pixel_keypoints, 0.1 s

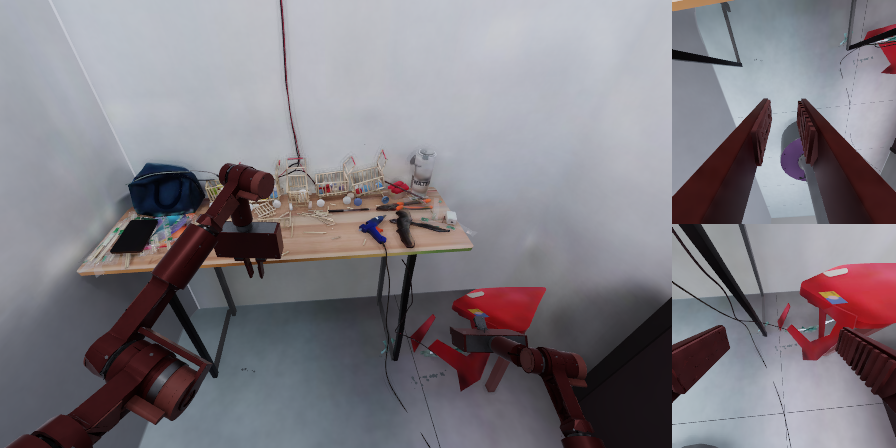R 408 329 893, 2 16 99, 100 1 -2, 92. L -216 131 791, 1 78 62, 100 2 -4, 21. Base. Camera 647, -1 -79 -61

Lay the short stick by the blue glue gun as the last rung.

R651673500614659500650660500 L412522500427572500415571500 B509496490
